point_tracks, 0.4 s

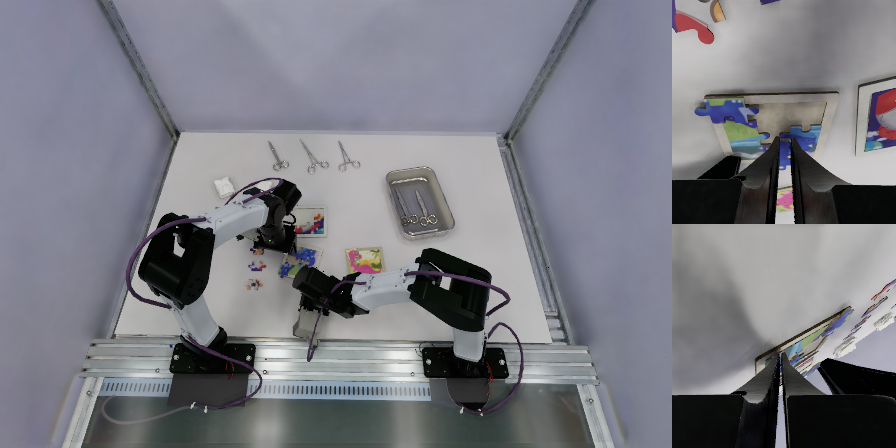R -76 153 992, -48 11 87, -84 -33 -42, 0. L -125 77 1010, -3 45 89, 22 -87 44, 7. Camera 942, 0 -52 -86
0: (328.3, 281.7, 0.888)
1: (311.1, 281.3, 0.996)
2: (304.6, 279.3, 0.988)
10: (286.6, 233.6, 0.903)
11: (291.9, 247.6, 1.016)
12: (289.2, 256.4, 1.004)

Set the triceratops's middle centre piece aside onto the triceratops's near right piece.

0: (328.6, 281.6, 0.889)
1: (311.8, 282.3, 0.998)
2: (305.3, 280.3, 0.990)
10: (288.4, 234.9, 0.902)
11: (292.9, 250.4, 1.013)
12: (291.0, 257.0, 1.004)
